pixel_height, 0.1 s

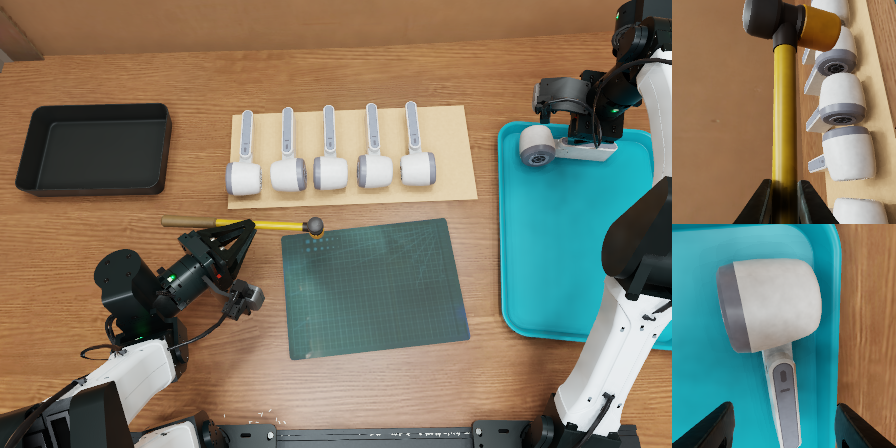R 386 690 431, 2 98 18, 18 -18 97, 49. L -147 656 238, 69 15 71, -2 98 -20, 13. Camera 801, -2 94 35, 100 2 0

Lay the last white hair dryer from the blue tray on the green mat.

R583127106496492495499 L248233142499501500487
